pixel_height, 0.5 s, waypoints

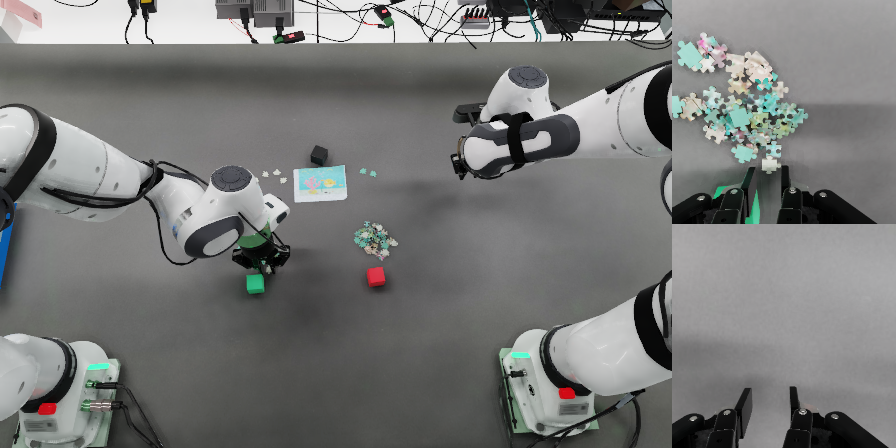R 358 940 550, 0 100 0, 99 0 16, 35. L -152 1002 310, 7 98 -18, 100 -6 6, 25. Camera 1024, 2 92 40, 100 -2 0

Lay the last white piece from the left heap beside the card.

R469174084500500500501 L268270015501500500499
